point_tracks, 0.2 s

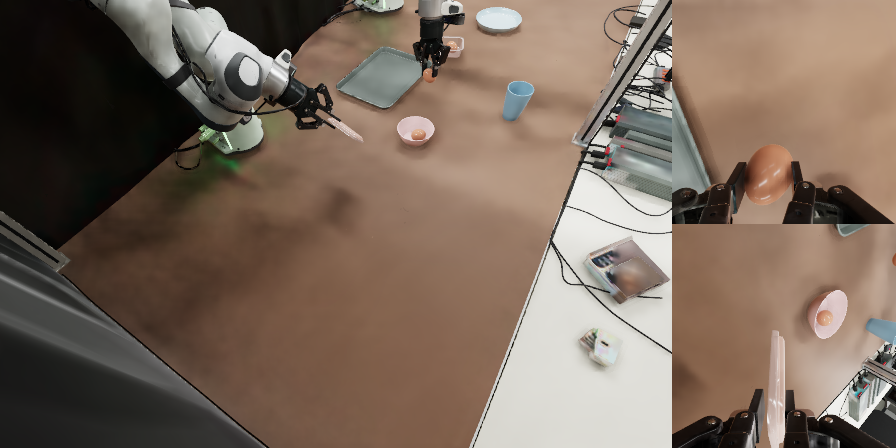R -8 -283 996, 76 34 56, 56 -78 -29, 20. L 323 -522 1244, 12 76 64, 63 44 -64, 41. Camera 863, -8 -56 -82
0: (297.4, 98.1, 0.929)
1: (328.9, 127.5, 1.002)
2: (337.0, 115.1, 0.991)
10: (431.5, 34.2, 1.167)
11: (436.8, 73.9, 1.225)
12: (422.8, 70.8, 1.263)

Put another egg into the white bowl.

0: (297.4, 98.2, 0.930)
1: (330.9, 124.5, 0.999)
2: (335.0, 118.2, 0.994)
10: (426.0, 42.3, 1.146)
11: (430.9, 81.0, 1.207)
12: (426.6, 80.3, 1.223)
